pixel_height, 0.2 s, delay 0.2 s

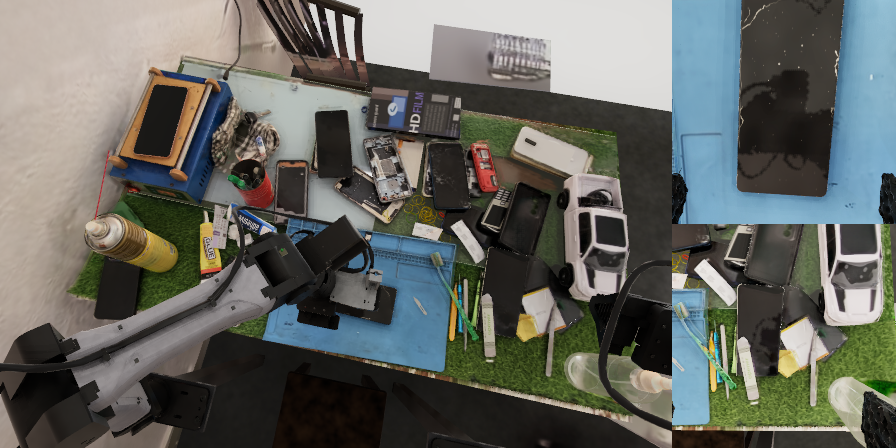R 364 448 20, 9 89 44, 98 1 -22, 94. L 1 665 75, 30 95 -4, -19 2 -98, 94. Camera 746, 0 96 29, 100 0 0

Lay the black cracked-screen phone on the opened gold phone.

L343292081497505498500
